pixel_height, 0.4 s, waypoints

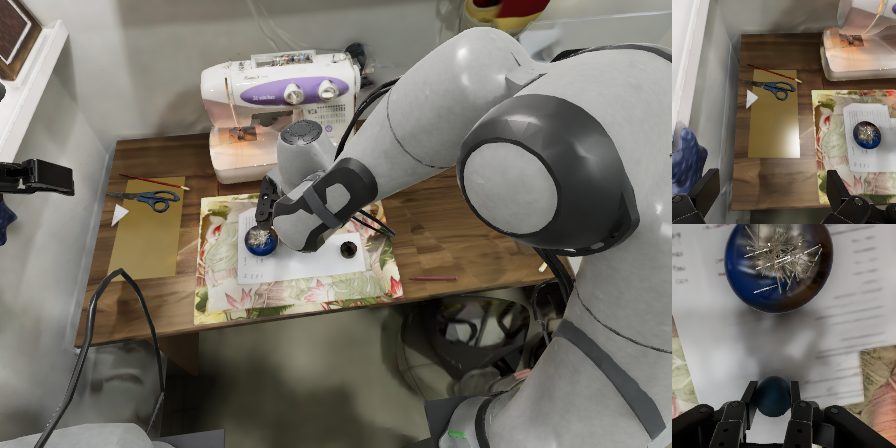R -44 788 460, -1 100 0, 6 0 100, 31. L -392 425 323, -4 88 48, 99 -1 11, 88. Camera 817, 3 84 55, 100 -3 0

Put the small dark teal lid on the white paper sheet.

R305243020500502499469 L037191392500500500501
